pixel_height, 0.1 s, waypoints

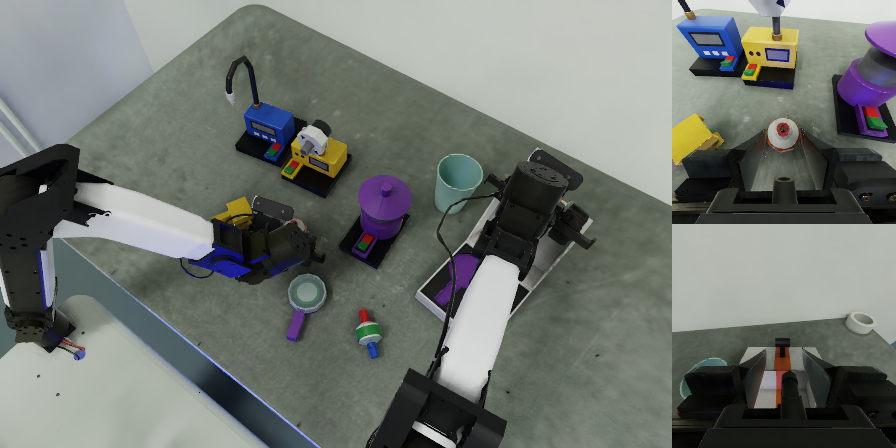R 336 626 411, 62 48 62, 71 0 -70, 47. L -78 795 441, 27 66 70, 93 1 -36, 48. Camera 821, 0 87 50, 100 0 0

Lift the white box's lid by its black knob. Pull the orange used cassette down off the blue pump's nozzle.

R552196195500500501501 L293232024501499501514
